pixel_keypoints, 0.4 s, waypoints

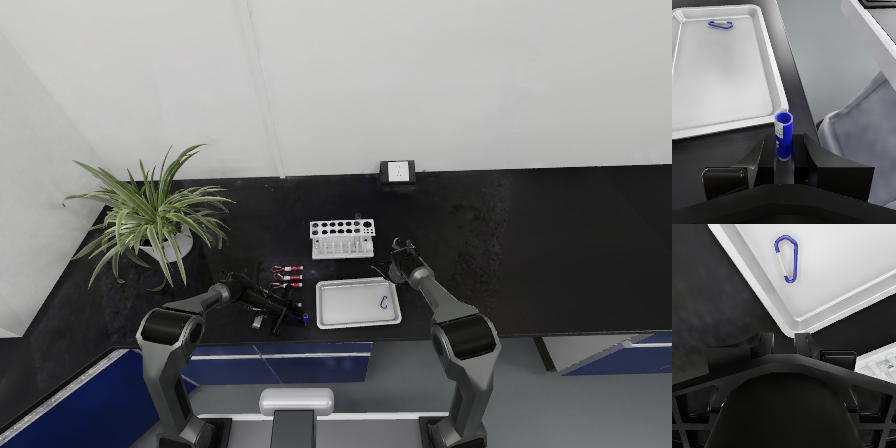R 186 176 948, 6 40 92, -90 -37 22, 18. L -104 286 902, 76 52 38, -16 73 -66, 12. Camera 921, -3 -63 -77

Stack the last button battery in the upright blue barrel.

R604585507606605499593590510 L432617500464647505466638496
